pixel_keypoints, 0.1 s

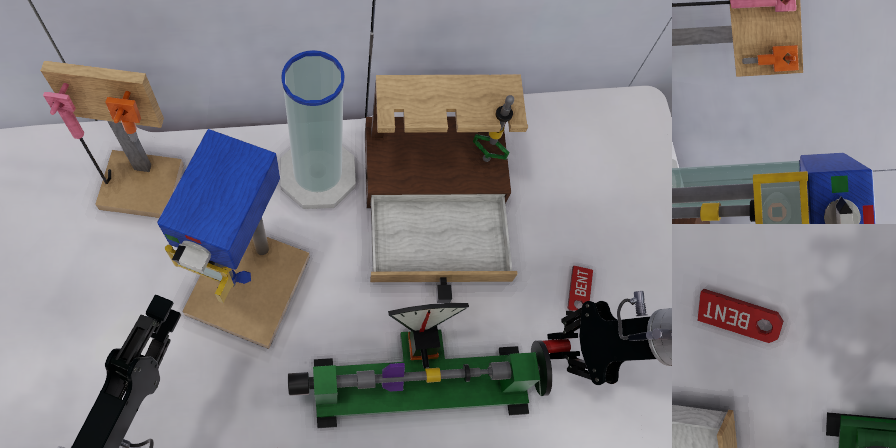R 263 142 845, -51 20 84, 6 98 -20, 15. L -163 88 678, 37 -85 37, 0 -39 -92, 29. Camera 914, 0 -39 -92

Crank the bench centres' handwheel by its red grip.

R808671513719663511722701512 L264824500320628497333652503
